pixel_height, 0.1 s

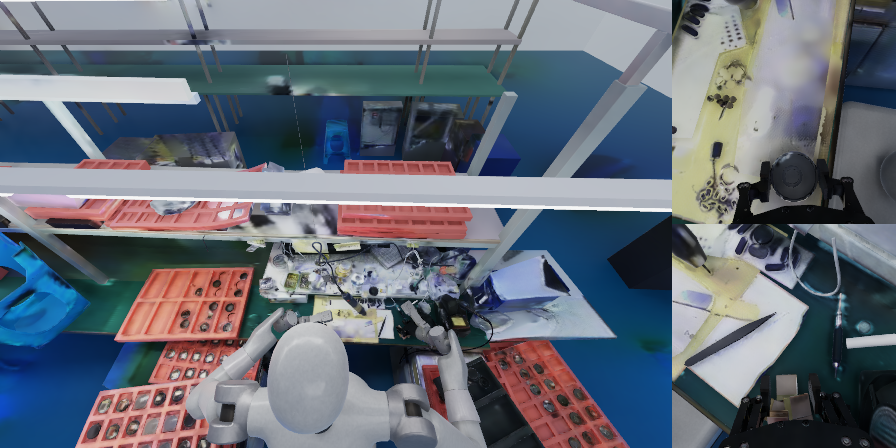R 297 1231 417, -36 80 49, 81 1 59, 36. L -70 1236 398, 58 80 13, 21 0 -98, 44. Camera 1276, -1 76 65, 100 1 0

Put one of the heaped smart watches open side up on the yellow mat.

R400327019507502504499 L325331022502508499489
